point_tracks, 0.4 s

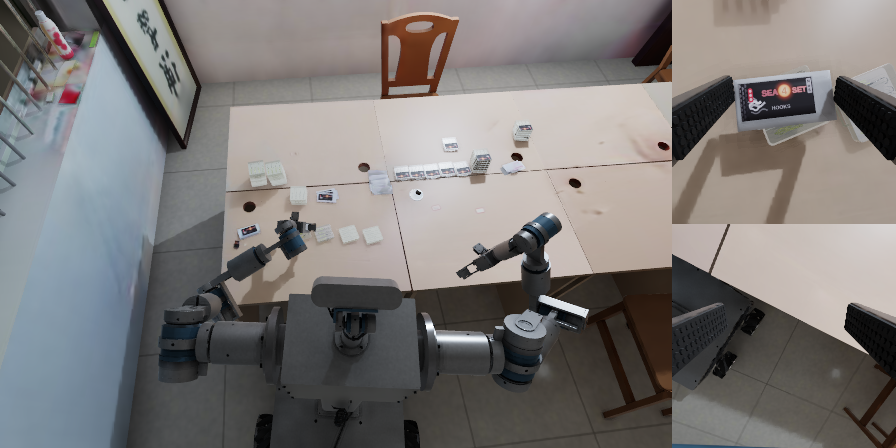R 448 144 1295, -5 28 96, 84 -51 19, 93. L -145 8 1535, 4 -1 100, 100 6 -4, 82. Camera 1388, 2 -49 -87
0: (484.9, 260.2, 1.180)
1: (456.7, 276.0, 1.284)
2: (483.0, 258.2, 1.306)
10: (295.1, 226.5, 1.415)
11: (312.3, 226.9, 1.533)
12: (286.8, 225.3, 1.537)

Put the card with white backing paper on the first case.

0: (484.4, 259.4, 1.179)
1: (456.2, 275.2, 1.283)
2: (482.4, 257.4, 1.305)
10: (294.7, 229.6, 1.432)
11: (311.6, 229.6, 1.549)
12: (287.0, 228.0, 1.554)
